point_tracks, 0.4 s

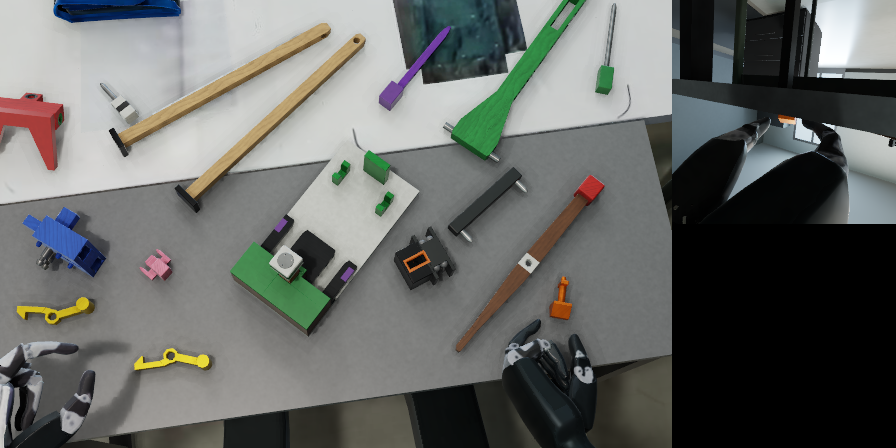R 240 121 1009, 41 -76 51, -91 -35 20, 34, tips 20 91 173, 21 143 190, 2 93 123, -16 98 125, -34 101 121. L -237 129 858, 83 -52 22, -44 -84 -32, 22, tips 12 93 168, 14 136 180, 20 94 118, 37 92 111, 53 94 119. Camera 1018, 0 -27 -96
0: (523.0, 430.2, 0.947)
1: (580.1, 343.9, 1.003)
2: (532.6, 325.2, 1.014)
3: (0.020, 0.091, 0.173)
4: (0.021, 0.143, 0.190)
5: (0.002, 0.093, 0.123)
6: (-0.016, 0.098, 0.125)
7: (-0.034, 0.101, 0.121)
10: (-37.5, 436.0, 0.831)
11: (69.1, 344.8, 0.852)
12: (92.6, 380.2, 0.865)
13: (0.012, 0.093, 0.168)
14: (0.014, 0.136, 0.180)
15: (0.020, 0.094, 0.118)
16: (0.037, 0.092, 0.111)
17: (0.053, 0.094, 0.119)

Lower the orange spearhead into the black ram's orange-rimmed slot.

0: (523.6, 425.3, 0.947)
1: (582.0, 339.7, 1.003)
2: (530.3, 319.3, 1.014)
10: (-37.5, 436.0, 0.831)
11: (67.7, 342.6, 0.851)
12: (94.1, 382.3, 0.866)
13: (0.011, 0.094, 0.168)
